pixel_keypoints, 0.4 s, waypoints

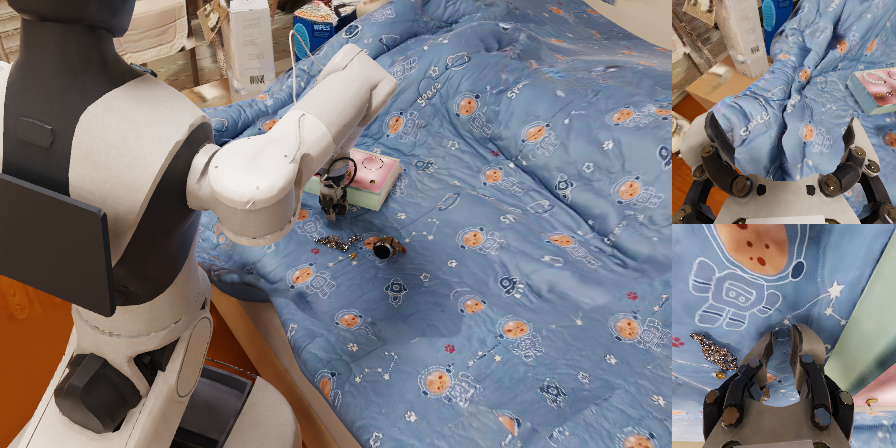R -7 -19 1547, 0 72 69, 35 -65 68, 18. L -376 -265 1516, 52 -37 77, 85 33 -41, 126. Camera 1041, 0 -74 -67

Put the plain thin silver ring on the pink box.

R497412484494478487499467482
